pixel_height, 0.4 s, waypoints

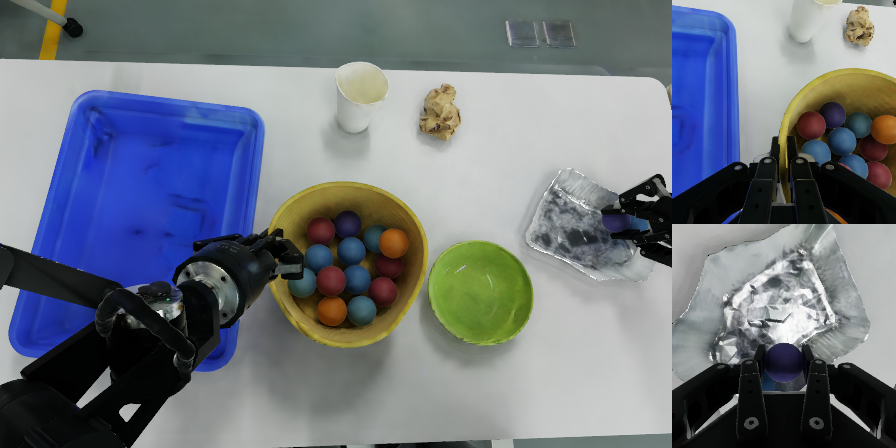R 484 668 228, -25 92 30, -47 -39 80, 39. L -32 571 162, 30 78 55, 95 -26 -17, 9. Camera 714, 8 95 30, 100 -8 0

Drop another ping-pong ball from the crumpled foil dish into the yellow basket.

R625221118496498511496 L272238142500500500491
